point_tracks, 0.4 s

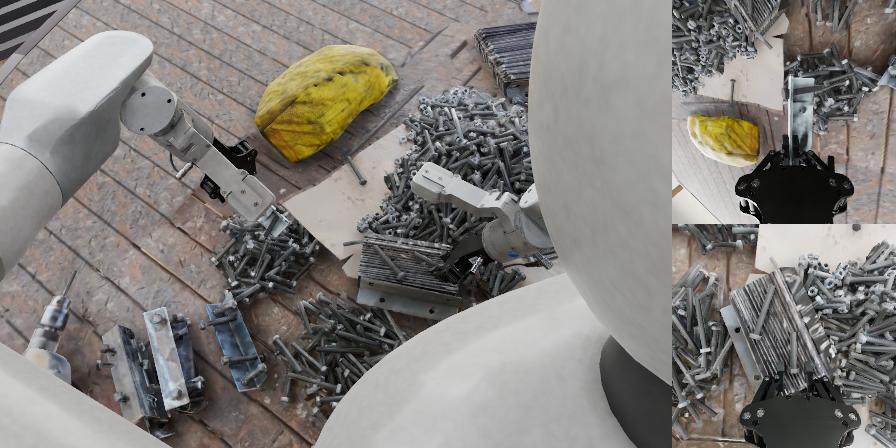R 164 61 851, -37 28 89, 58 -68 45, 24. L -128 -57 817, 35 33 88, -68 73 0, 3. Camera 811, 0 -56 -83
0: (492.4, 244.6, 0.744)
1: (436.6, 274.8, 0.841)
2: (451.1, 254.1, 0.861)
10: (202.1, 148.3, 0.712)
11: (242.8, 190.8, 0.817)
12: (253.5, 179.3, 0.817)

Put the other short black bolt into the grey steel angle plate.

0: (491.4, 247.3, 0.749)
1: (436.0, 277.3, 0.845)
2: (450.4, 256.5, 0.865)
10: (202.0, 148.3, 0.712)
11: (243.3, 190.1, 0.817)
12: (252.7, 180.0, 0.817)
